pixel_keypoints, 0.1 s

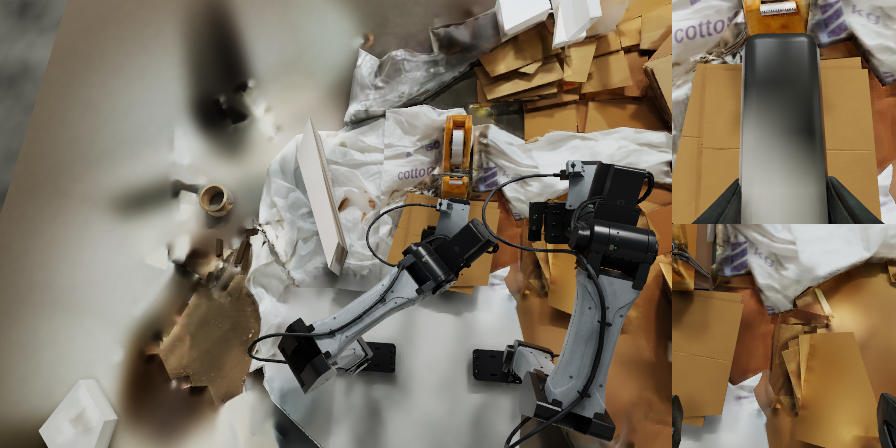R 411 -15 756, 23 -18 96, 97 0 -23, 98. L 242 22 909, 30 -32 90, 95 15 -26, 40. Camera 1122, -23 -30 -93

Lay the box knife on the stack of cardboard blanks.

R751507500692488500764487500 L612547513620516517611515506
